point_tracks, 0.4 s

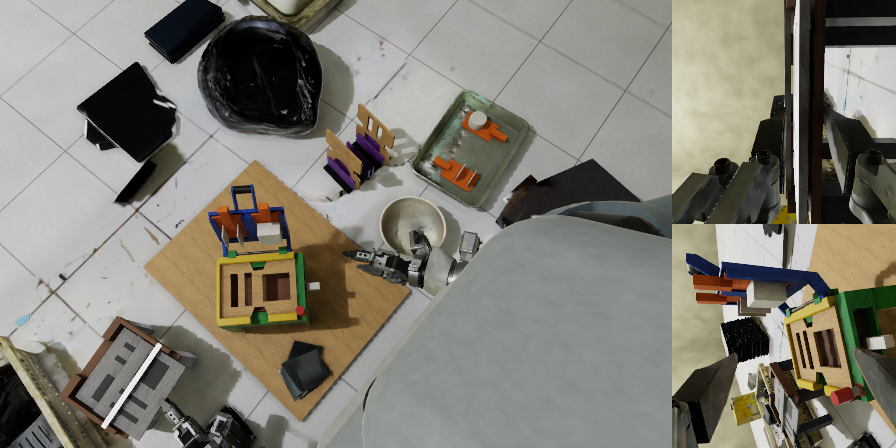R 35 74 920, -87 -13 47, 39 40 83, 78. L -365 384 971, -71 -66 23, 1 32 95, 24. Camera 1200, 0 -31 -95
0: (409.2, 270.9, 0.864)
1: (344.3, 252.1, 0.879)
2: (361.3, 268.2, 0.961)
10: (201.9, 446.2, 0.943)
11: (169.5, 402.3, 0.992)
12: (162.0, 403.4, 0.950)

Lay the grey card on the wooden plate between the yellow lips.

0: (409.2, 270.9, 0.864)
1: (344.3, 252.0, 0.879)
2: (361.4, 268.1, 0.961)
10: (198.6, 442.4, 0.945)
11: (164.1, 399.1, 0.980)
12: (160.7, 399.6, 0.961)
